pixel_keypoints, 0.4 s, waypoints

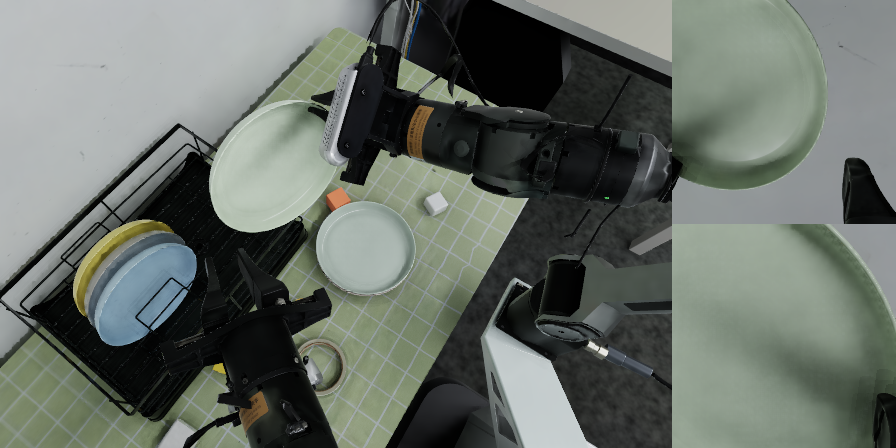R -18 -133 493, -75 -31 59, 27 -95 -15, 4. L -102 43 411, -43 -68 59, -89 25 -37, 22. Camera 773, 2 -41 -91

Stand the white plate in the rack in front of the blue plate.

R576358474478342463482316464 L439736501372579501420558504
